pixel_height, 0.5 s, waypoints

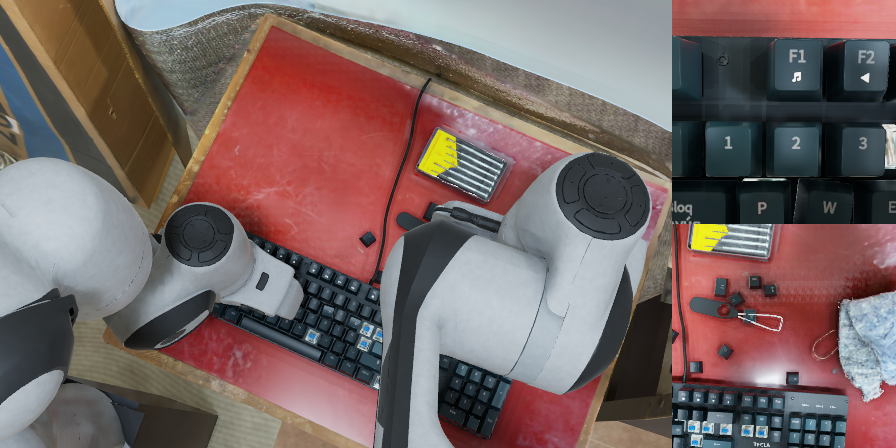R 185 863 165, -2 100 0, 94 2 -34, 78. L -141 1120 196, 0 100 0, 92 0 -40, 15. Camera 1166, 0 97 24, 100 0 0

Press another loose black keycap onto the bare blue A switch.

L230284059500500500504
